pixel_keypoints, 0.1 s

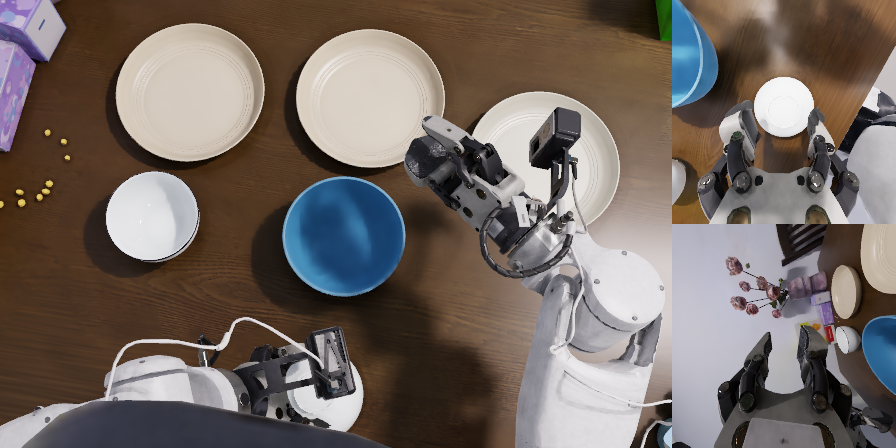R 93 -93 838, -67 -71 22, -18 44 88, 36. L -30 192 929, 55 6 83, 25 94 -24, 67. Camera 1025, 0 -25 -97

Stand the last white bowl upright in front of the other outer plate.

R671489500598343498581390502 L411768514485802513468698512
